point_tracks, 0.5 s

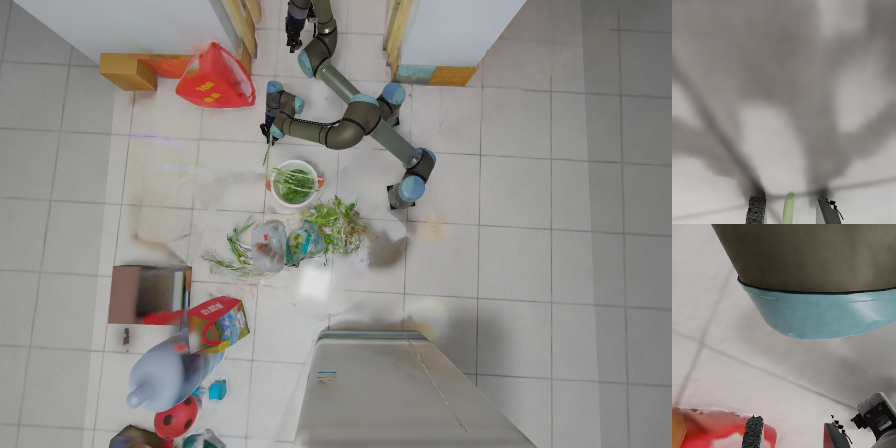R -206 -808 1172, -32 19 93, 37 93 -6, 32. L -372 -468 1469, -25 65 72, 92 39 -3, 27. Camera 1446, 0 -7 -100
0: (295.4, 23.0, 1.061)
1: (288.8, 41.9, 1.174)
2: (292.9, 52.1, 1.171)
10: (272.2, 122.6, 1.382)
11: (274.6, 143.7, 1.468)
12: (267.1, 140.6, 1.470)

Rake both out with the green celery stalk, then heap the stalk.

0: (295.4, 23.0, 1.061)
1: (288.8, 41.9, 1.174)
2: (292.8, 52.0, 1.171)
10: (272.2, 122.7, 1.384)
11: (274.5, 143.8, 1.470)
12: (267.1, 140.7, 1.471)
